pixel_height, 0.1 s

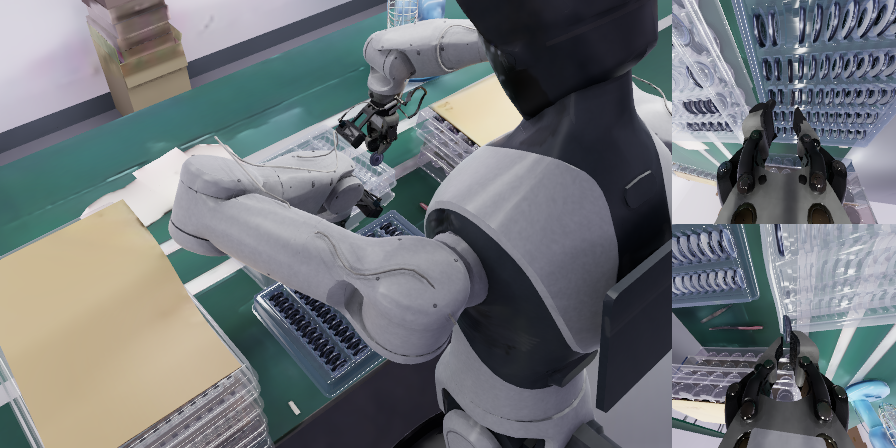R 101 895 1055, -4 100 -8, -57 4 82, 8. L -12 951 777, -1 99 13, 58 11 -80, 22. Camera 1061, 0 74 67, 100 0 0

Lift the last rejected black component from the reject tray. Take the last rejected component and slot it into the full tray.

R384139205479526510492 L341235152526513503502
